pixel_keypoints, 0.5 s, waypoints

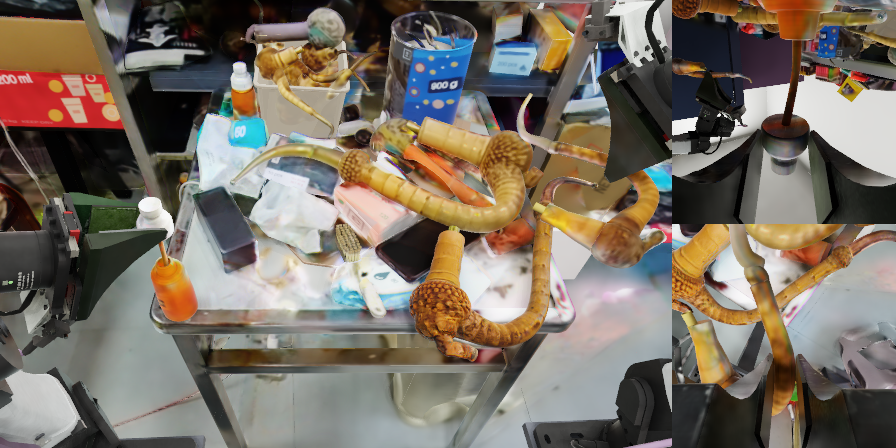R 306 -65 512, -30 32 90, 80 -42 42, 17. L -204 4 509, 74 -3 67, -54 -63 56, 36. Camera 556, 3 -67 -74

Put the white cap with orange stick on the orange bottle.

R880319500775416507786405493 L188530535310502522322540535
